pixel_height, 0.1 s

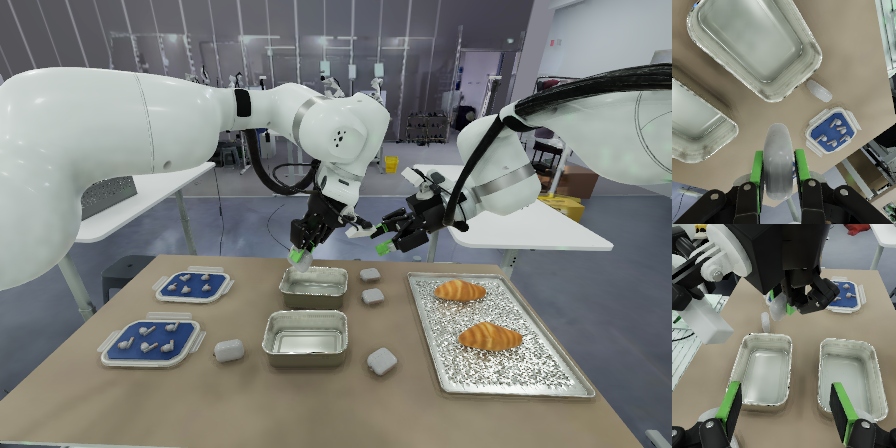R 87 325 571, -89 43 -12, -10 6 99, 76. L -75 347 554, -42 90 -7, -55 -31 -77, 25. Camera 575, 0 44 90, 100 -1 0

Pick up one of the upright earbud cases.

R345241256499500527499 L276244257479537509475
